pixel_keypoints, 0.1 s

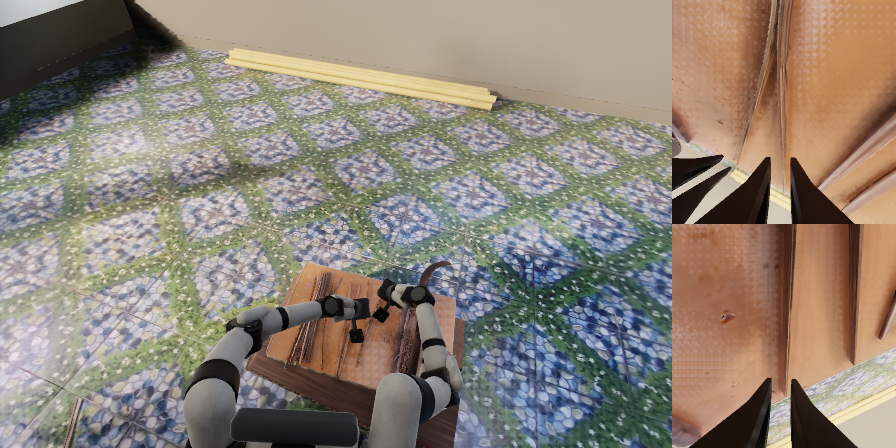R 186 265 1312, -19 23 95, -82 -57 -2, 12. L 101 313 1263, 41 27 87, -91 19 37, 12. Camera 1165, 1 -69 -73

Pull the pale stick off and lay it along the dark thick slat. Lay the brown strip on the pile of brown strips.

R559603503550606503547601503 L515626503525628501531628505
